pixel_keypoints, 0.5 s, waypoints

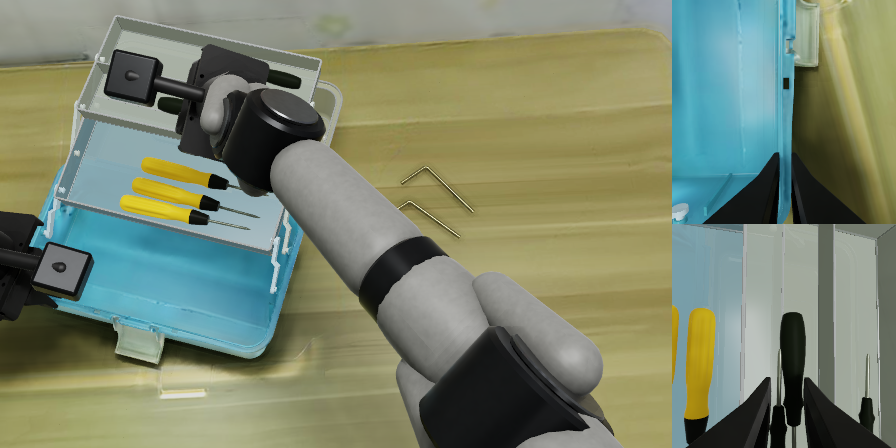R -139 -114 857, -41 -6 91, 23 -97 4, 20. L -291 74 845, 32 45 84, -25 89 -38, 7. Camera 879, 0 -38 -92

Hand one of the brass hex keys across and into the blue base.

R401320499360362500370299499 L139535500210624501217596498
